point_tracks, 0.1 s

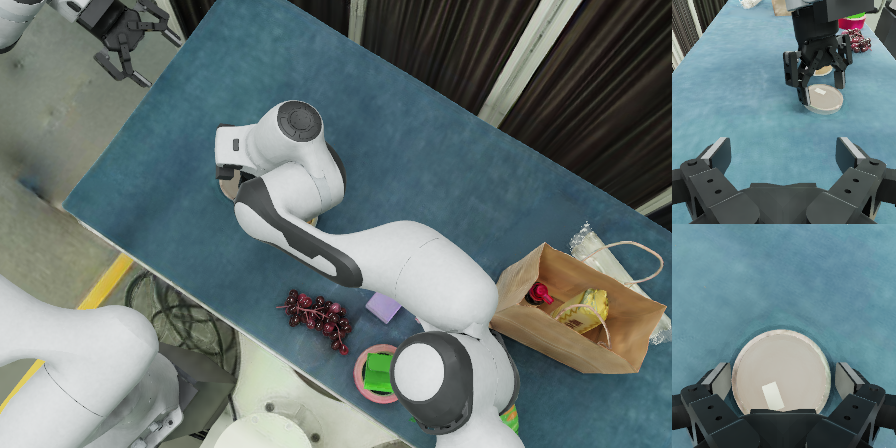R -181 -87 1408, -39 20 90, -1 -98 21, 85. L -309 -286 1337, 71 56 42, -54 82 -19, 85. Camera 1377, 0 -22 -98
0: (258.4, 159.8, 1.300)
1: (239.2, 204.6, 1.397)
2: (240.0, 150.8, 1.419)
10: (106.2, 17.8, 1.286)
11: (145.4, 86.7, 1.327)
12: (179.7, 40.8, 1.347)

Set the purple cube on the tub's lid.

0: (263.7, 157.8, 1.243)
1: (244.3, 203.7, 1.340)
2: (246.8, 150.6, 1.363)
10: (106.4, 18.0, 1.286)
11: (145.5, 86.8, 1.327)
12: (179.8, 40.9, 1.347)
